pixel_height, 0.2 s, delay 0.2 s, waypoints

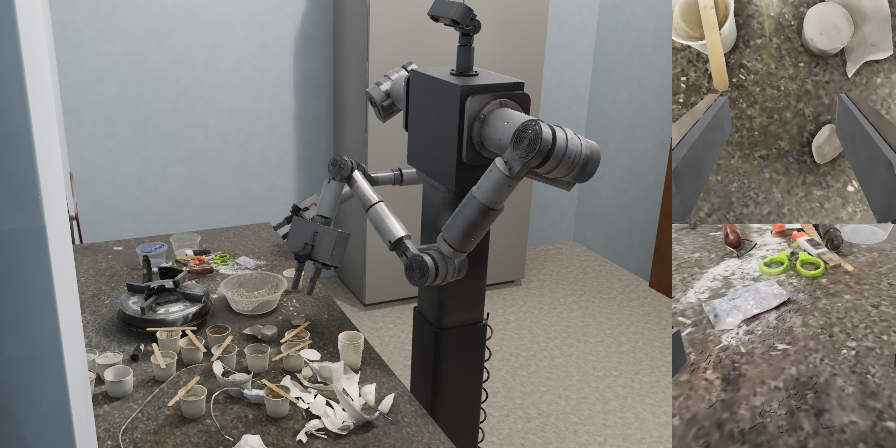R -164 814 2164, -85 42 -33, -35 3 94, 80. L -79 768 1663, -29 90 -32, -75 -1 67, 41. Camera 887, 0 34 94, 100 0 0

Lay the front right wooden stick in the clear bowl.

R282231073500500500500 L305300107500480498499
